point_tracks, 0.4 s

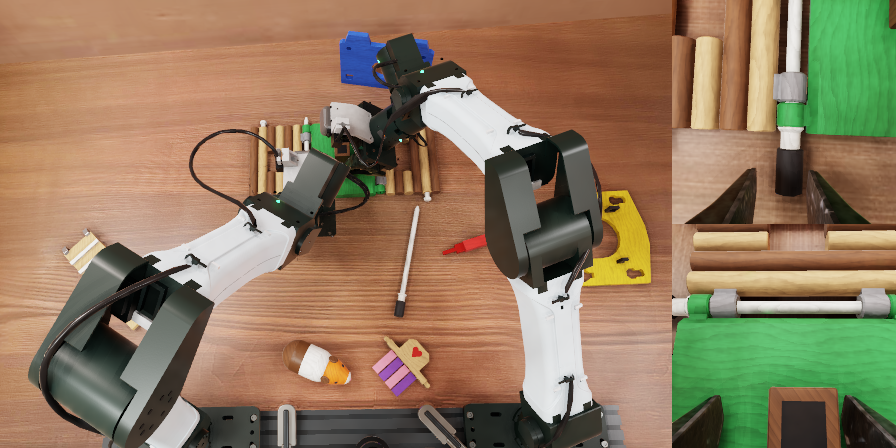R 14 -115 836, -63 31 72, -5 -93 36, 59. L -52 -25 810, 0 -15 99, 100 -4 0, 28. Camera 786, -4 -33 -94
0: (394.4, 124.8, 0.750)
1: (345.6, 177.5, 0.822)
2: (343.2, 136.4, 0.850)
10: (299.5, 219.0, 0.692)
11: (319.1, 208.1, 0.810)
12: (290.1, 209.2, 0.810)

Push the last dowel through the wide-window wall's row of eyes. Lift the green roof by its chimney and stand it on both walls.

0: (413.9, 100.1, 0.672)
1: (357.7, 158.6, 0.747)
2: (358.5, 114.3, 0.776)
10: (287.7, 165.7, 0.646)
11: (328.4, 181.1, 0.758)
12: (293.1, 165.9, 0.770)
